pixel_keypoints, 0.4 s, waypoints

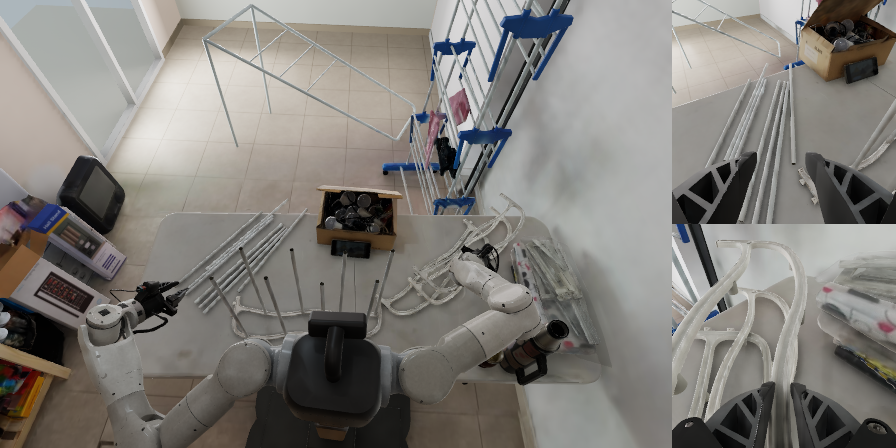R 574 125 1409, 57 -13 81, 68 63 -38, 14. L -497 204 1149, 42 -25 87, 85 45 -28, 36. Camera 1379, 1 -56 -83

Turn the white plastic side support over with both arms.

R637536461632513466638516474 L312621500350601501339590499
